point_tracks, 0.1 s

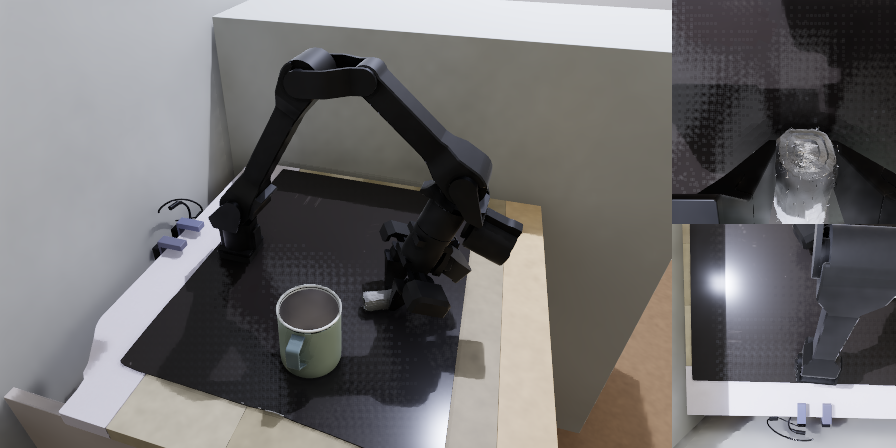R 89 119 771, -37 77 52, 15 60 -79, 25. Camera 566, 0 -81 -58
0: (426.4, 241.6, 0.709)
1: (388.3, 288.1, 0.789)
2: (395.1, 308.4, 0.753)

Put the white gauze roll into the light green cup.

0: (426.6, 241.8, 0.708)
1: (388.3, 287.9, 0.789)
2: (395.3, 308.9, 0.752)
